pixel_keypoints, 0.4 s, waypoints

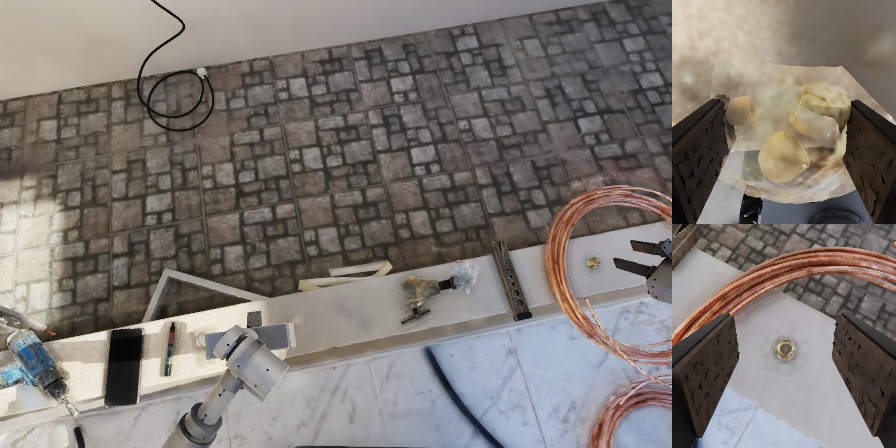R 605 64 876, -39 -16 91, 76 -62 21, 49. L -153 244 894, 0 25 97, 99 -13 4, 50. Camera 972, -2 -35 -93

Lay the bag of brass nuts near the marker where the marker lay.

R855569500783561501801532499 L478637506487638504474641506
